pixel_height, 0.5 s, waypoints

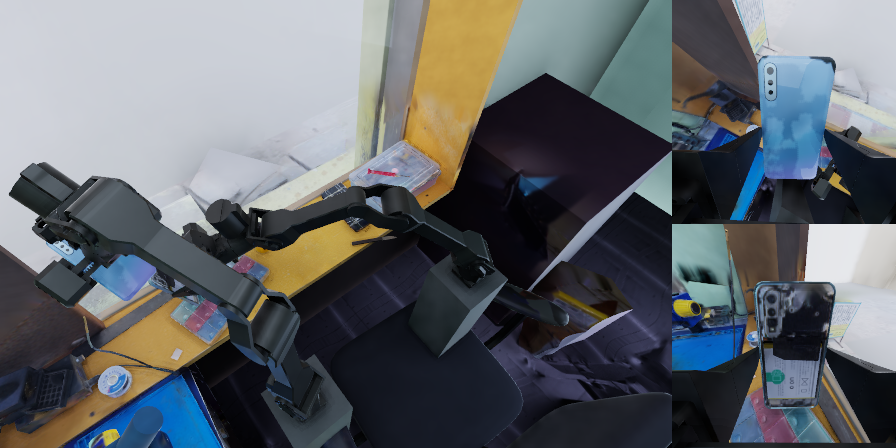R -338 756 394, -87 31 -39, -41 2 91, 71. L -381 571 339, -48 84 26, 48 0 88, 72. Camera 903, 0 82 58, 100 0 0

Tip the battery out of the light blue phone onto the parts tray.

R190281122486500529489 L104256332500500500497
